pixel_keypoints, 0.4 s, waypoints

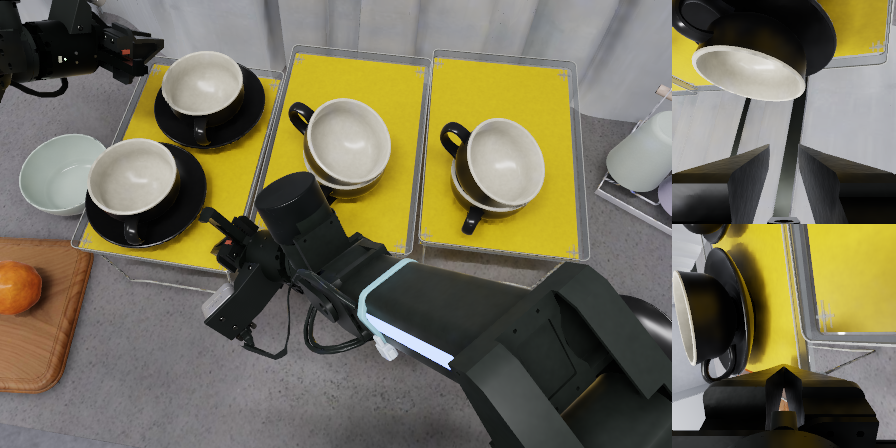R -143 31 656, -74 -2 67, 55 55 63, 0. L -226 -219 649, 57 -33 75, -80 -44 42, 22. Camera 752, -2 -43 -90

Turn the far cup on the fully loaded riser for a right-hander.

R453551511386533518397546517 L247263563319242557342258562
